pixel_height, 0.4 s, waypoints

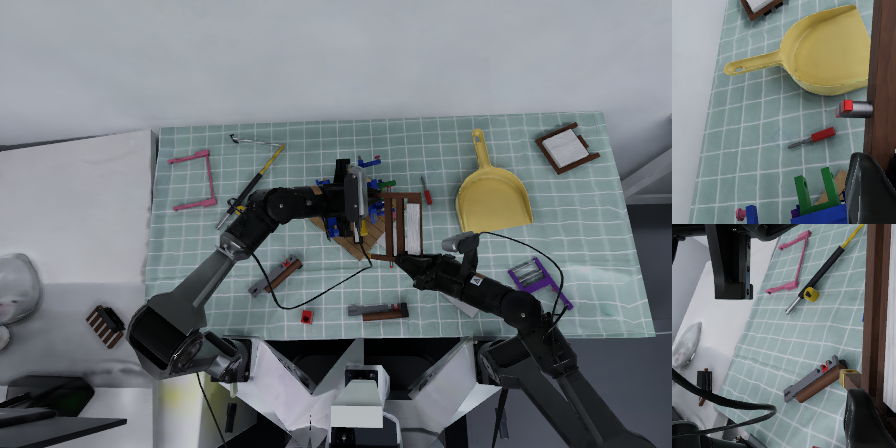R 82 796 178, -78 40 47, 59 71 37, 19. L 25 772 300, 77 57 29, 2 43 -90, 10. Camera 1062, -6 95 30, 100 6 0

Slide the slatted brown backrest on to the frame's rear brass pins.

R405260262499500500481 L374196290500500500490
